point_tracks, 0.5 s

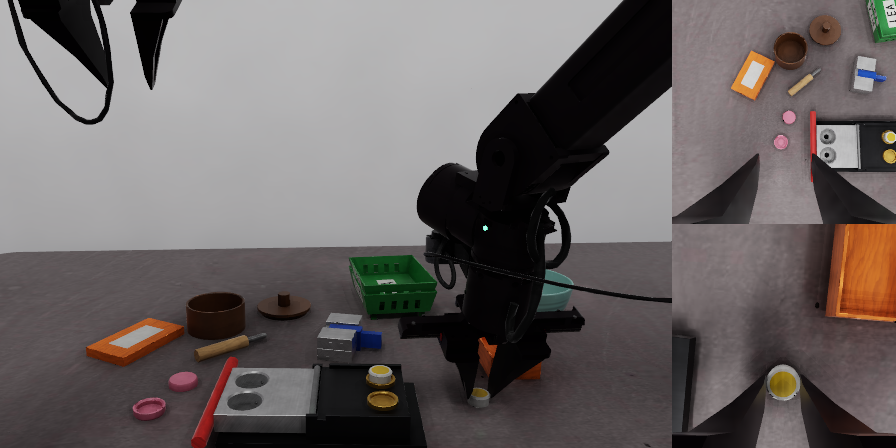R 141 159 573, -3 88 48, 99 -2 10, 22. L -169 -121 476, 0 73 68, 100 1 -1, 34. Camera 307, 0 -97 -23
0: (500.5, 285.2, 0.516)
1: (459.6, 388.2, 0.571)
2: (501.4, 386.1, 0.575)
10: (84.2, -86.8, 0.395)
11: (160.6, 75.0, 0.476)
12: (94.8, 74.7, 0.477)

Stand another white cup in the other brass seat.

0: (486.4, 225.8, 0.494)
1: (446.7, 339.2, 0.549)
2: (489.3, 337.9, 0.552)
10: (84.5, -86.7, 0.395)
11: (160.9, 75.1, 0.476)
12: (94.8, 74.7, 0.477)
